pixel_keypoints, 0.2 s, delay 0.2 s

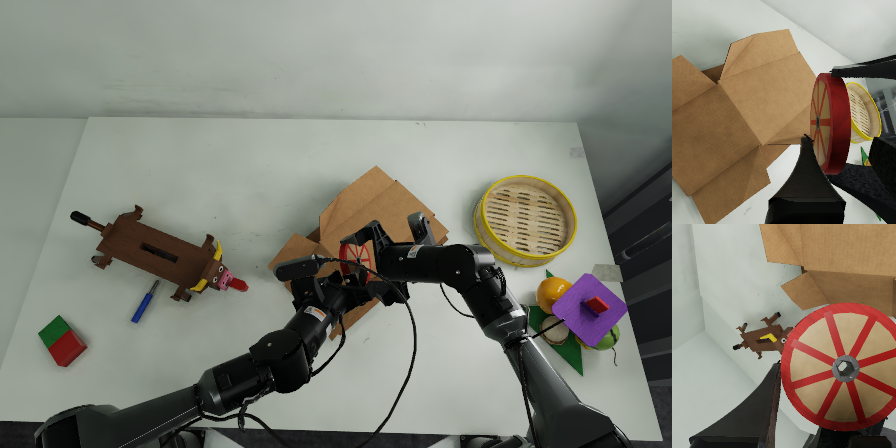R 41 69 742, -64 6 77, 39 89 25, 89. L 23 89 718, 41 -40 82, 82 -22 -52, 45. Camera 943, -2 -43 -91

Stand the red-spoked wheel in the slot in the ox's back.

R575559500517533507530582493 L479631502515571518505574485
